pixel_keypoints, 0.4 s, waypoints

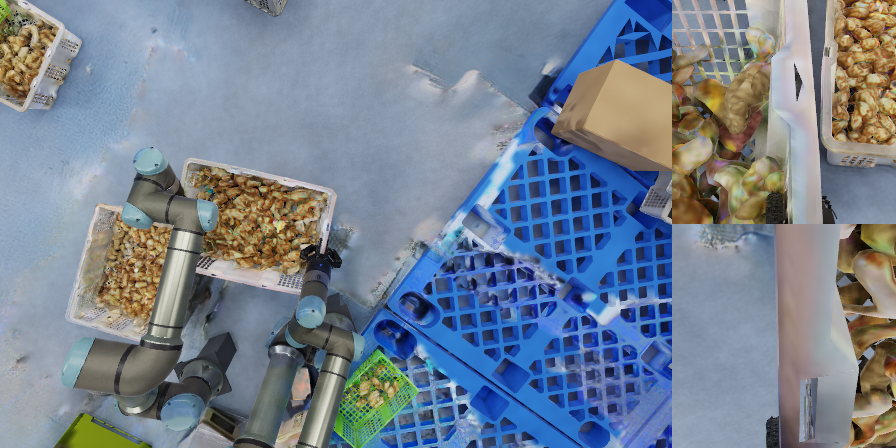R -40 63 1361, 8 -57 82, -97 -24 -7, 16. L -489 -46 1345, -9 36 93, -97 -25 0, 16. Camera 1749, 1 13 -99

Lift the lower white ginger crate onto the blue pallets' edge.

R535563514539527512533525513 L393451516395474515401476515
